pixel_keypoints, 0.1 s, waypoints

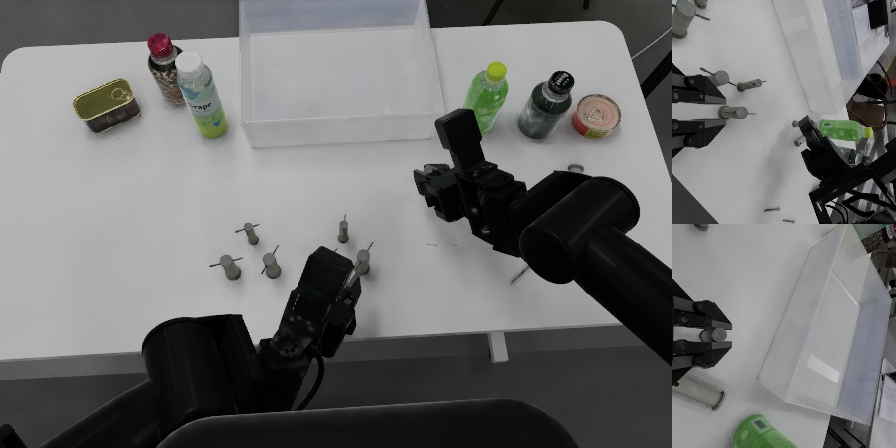R 146 -77 873, -34 -30 89, 87 -46 18, 14. L 11 82 764, 37 -39 84, 88 44 -18, 16. Camera 846, 0 -38 -93

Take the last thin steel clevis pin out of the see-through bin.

R630522474593481483606476478 L473656499520597499496577501
